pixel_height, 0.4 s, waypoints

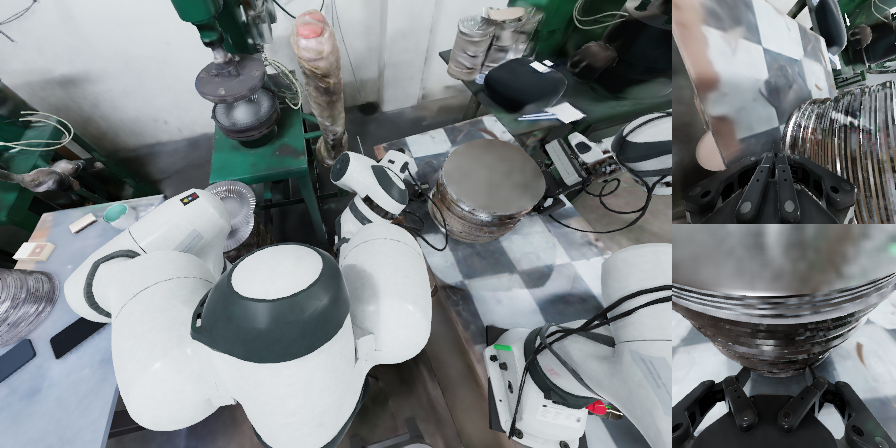R 441 691 439, -69 72 -2, -4 -2 100, 90. L 193 691 461, 66 72 21, 75 -66 -8, 1. Camera 708, -9 87 49, 99 10 0

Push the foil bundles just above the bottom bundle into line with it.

R508203016499498503500 L422201023498502498499
